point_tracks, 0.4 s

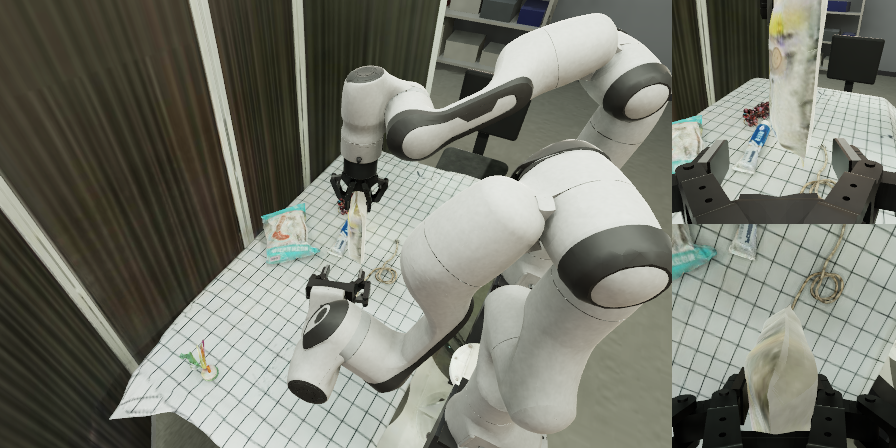R 53 -44 966, 0 71 70, 99 11 -10, 35. L 19 113 927, 20 -50 84, 98 10 -18, 70. Camera 989, 0 -71 -70
0: (360.3, 165.5, 0.882)
1: (346.7, 204.7, 0.969)
2: (369.3, 207.0, 0.963)
10: (333.2, 307.1, 0.826)
11: (363.1, 274.7, 0.919)
12: (325.2, 270.0, 0.935)

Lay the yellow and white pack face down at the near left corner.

0: (356.3, 167.9, 0.868)
1: (343.0, 206.6, 0.957)
2: (365.7, 210.2, 0.948)
10: (332.2, 306.6, 0.834)
11: (363.3, 271.4, 0.919)
12: (325.8, 265.2, 0.935)
